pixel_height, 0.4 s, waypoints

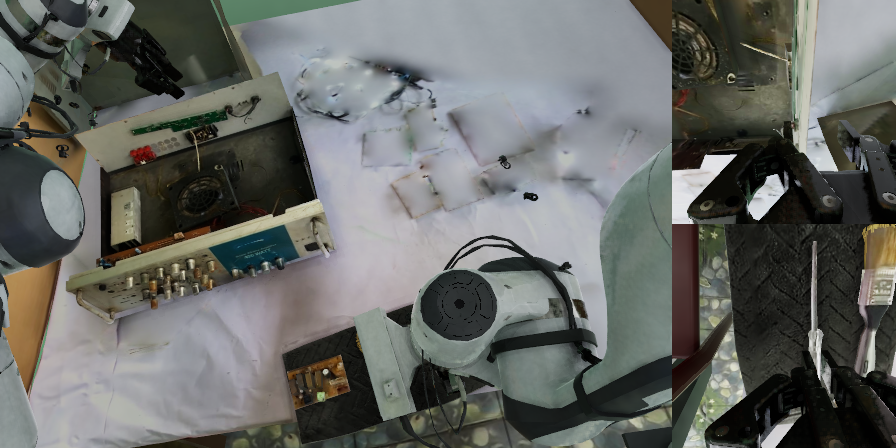R 30 798 217, -4 99 14, -26 -15 95, 13. L -421 652 725, 34 94 8, -24 1 97, 47. Camera 834, -14 85 50, 99 16 0

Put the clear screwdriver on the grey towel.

R435354034501500500518 L176084182500500500501
